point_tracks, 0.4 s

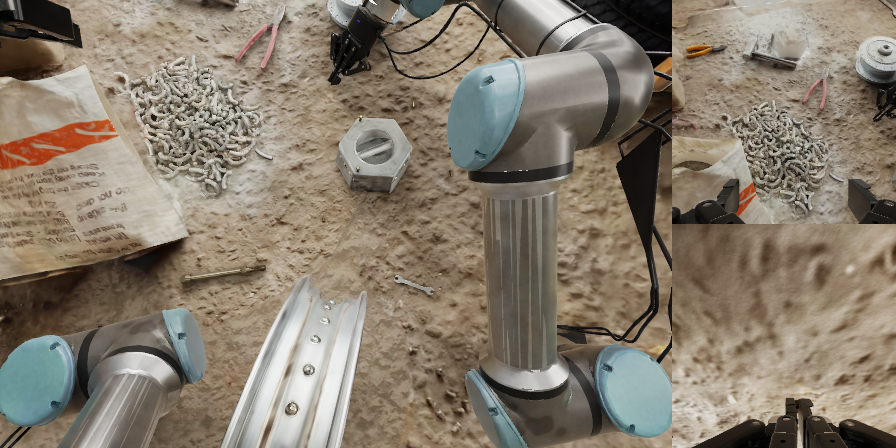R -3 -363 882, -51 59 63, 61 76 -22, 6. L -335 -209 397, 1 -24 97, 100 1 -1, 88. Camera 770, 0 -29 -96
0: (361.4, 34.4, 0.806)
1: (331.6, 75.3, 0.884)
2: (337.9, 82.3, 0.879)
10: (-86.6, -2.9, 0.281)
11: (85.9, 38.4, 0.397)
12: (-9.0, 38.2, 0.398)

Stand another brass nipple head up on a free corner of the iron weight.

0: (349.8, 29.1, 0.753)
1: (333.6, 72.2, 0.859)
2: (339.5, 77.3, 0.855)
10: (-86.7, -3.0, 0.281)
11: (85.9, 38.3, 0.397)
12: (-9.0, 38.1, 0.398)
